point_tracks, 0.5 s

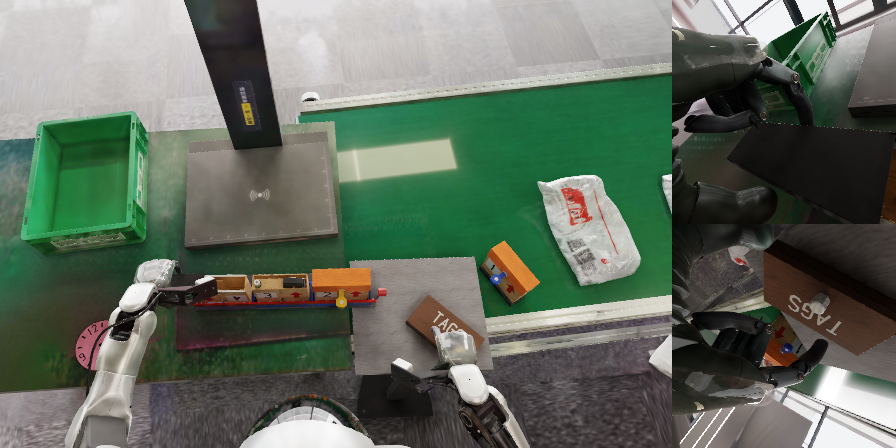R 250 324 1179, 9 40 91, -15 -90 41, 88, tips 23 95 127, 21 197 117, 2 108 56, -15 114 66, -36 110 60. L -405 158 1231, 0 42 91, 2 91 -42, 52, tips 21 -105 128, 23 -169 128, 2 -109 60, -15 -115 69, -37 -114 64. Camera 1300, -1 -43 -90
0: (444.5, 348.8, 1.070)
1: (444.0, 379.9, 1.157)
2: (433.5, 335.1, 1.201)
3: (0.023, 0.095, 0.127)
4: (0.021, 0.197, 0.117)
5: (0.002, 0.108, 0.056)
6: (-0.015, 0.114, 0.066)
7: (-0.036, 0.110, 0.060)
10: (161.0, 270.2, 1.122)
11: (174.8, 299.9, 1.216)
12: (178.3, 272.8, 1.246)
13: (0.021, -0.105, 0.128)
14: (0.023, -0.169, 0.128)
15: (0.002, -0.109, 0.060)
16: (-0.015, -0.115, 0.069)
17: (-0.037, -0.114, 0.064)

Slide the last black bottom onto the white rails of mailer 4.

0: (444.5, 348.9, 1.070)
1: (444.2, 380.6, 1.156)
2: (433.4, 334.5, 1.202)
3: (0.023, 0.096, 0.127)
4: (0.021, 0.196, 0.117)
10: (175.8, 270.2, 1.122)
11: (189.5, 290.7, 1.226)
12: (190.6, 281.6, 1.236)
13: (0.022, -0.105, 0.128)
14: (0.023, -0.168, 0.128)
